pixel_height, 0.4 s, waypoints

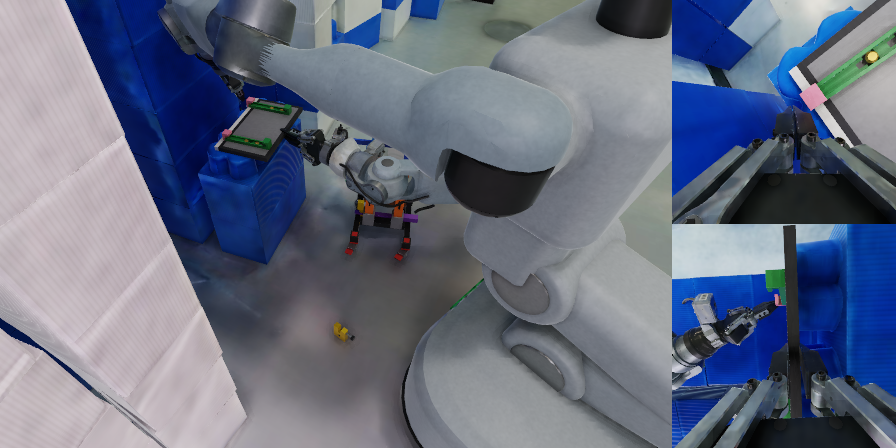R -126 629 861, -82 0 58, 0 100 0, 11. L -242 606 976, 12 91 40, 57 27 -78, 2. Camera 1000, 0 75 67, 100 0 0

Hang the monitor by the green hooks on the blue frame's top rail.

R284133370500500500489 L249100394500499501501
